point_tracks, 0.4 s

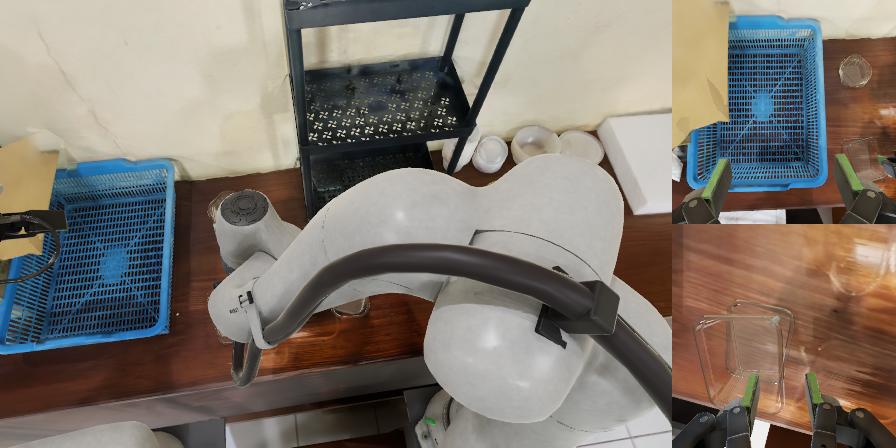R -177 150 919, -14 51 85, 92 -26 31, 45. L -457 6 666, -5 0 100, 99 -15 5, 91. Camera 978, 0 -46 -89
0: (249.6, 272.0, 0.817)
1: (235.8, 301.0, 0.909)
2: (266.3, 291.3, 0.929)
10: (-28.4, 228.8, 0.546)
11: (70.4, 222.4, 0.669)
12: (-4.6, 233.2, 0.663)

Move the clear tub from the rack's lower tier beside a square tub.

0: (248.7, 273.8, 0.825)
1: (235.7, 301.8, 0.918)
2: (265.9, 292.7, 0.937)
